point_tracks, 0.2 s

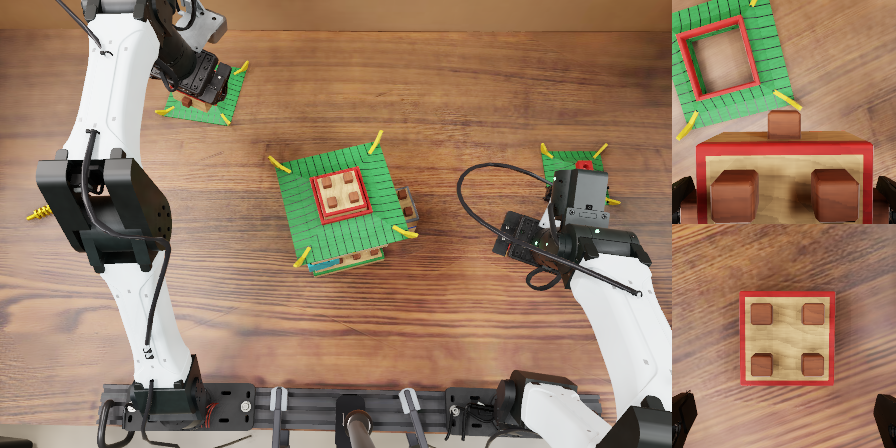R 320 36 792, 15 2 99, 93 34 -15, 85. L -227 -232 811, 8 8 99, 91 41 -10, 86. Camera 837, -1 -36 -93
0: (556.5, 248.2, 0.673)
1: (502.6, 235.3, 0.799)
2: (567.1, 257.7, 0.784)
10: (168.5, 52.9, 0.692)
11: (227.1, 95.9, 0.805)
12: (170.9, 71.8, 0.816)

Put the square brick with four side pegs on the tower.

0: (556.5, 248.1, 0.673)
1: (502.6, 235.3, 0.799)
2: (567.1, 257.8, 0.784)
10: (183.4, 51.4, 0.659)
11: (230.5, 92.8, 0.775)
12: (196.6, 73.5, 0.782)
